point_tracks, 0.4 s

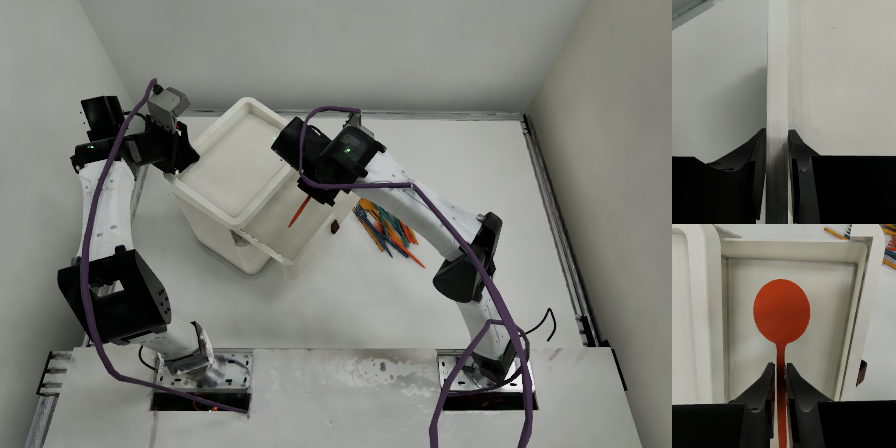R -40 -73 850, -3 -13 99, 81 57 10, 6. L -306 -151 887, 47 -34 81, 83 48 -28, 16. Camera 964, 2 -50 -87
0: (314.7, 191.0, 0.731)
1: (310.9, 184.0, 0.848)
2: (321.3, 191.4, 0.851)
10: (142.7, 165.4, 0.790)
11: (197.1, 156.1, 0.882)
12: (184.7, 148.7, 0.892)

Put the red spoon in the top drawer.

0: (313.1, 193.8, 0.746)
1: (311.2, 188.7, 0.865)
2: (318.1, 195.6, 0.867)
10: (142.7, 165.4, 0.790)
11: (194.3, 154.3, 0.884)
12: (187.4, 150.2, 0.890)
